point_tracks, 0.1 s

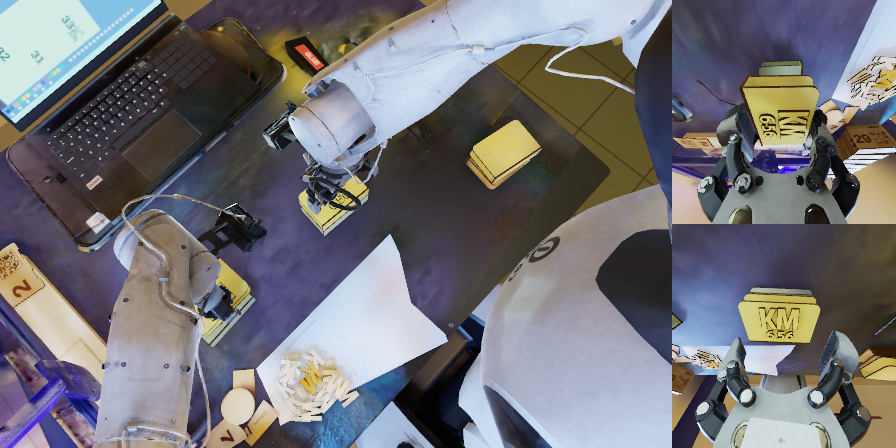R 4 -59 930, 0 30 96, 72 -66 21, 107. L -190 113 861, 0 29 96, 75 63 -19, 76. Camera 951, 0 -29 -96
0: (339.1, 159.1, 0.815)
1: (310.7, 213.9, 0.916)
2: (365.9, 163.9, 0.943)
10: (193.1, 282.5, 0.746)
11: (234.5, 318.4, 0.851)
12: (190.2, 277.4, 0.870)

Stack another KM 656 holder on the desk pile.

0: (357.2, 149.8, 0.808)
1: (330.5, 208.8, 0.908)
2: (378.0, 153.3, 0.937)
10: (206.0, 268.5, 0.744)
11: (231.4, 301.2, 0.851)
12: (214.6, 270.3, 0.865)
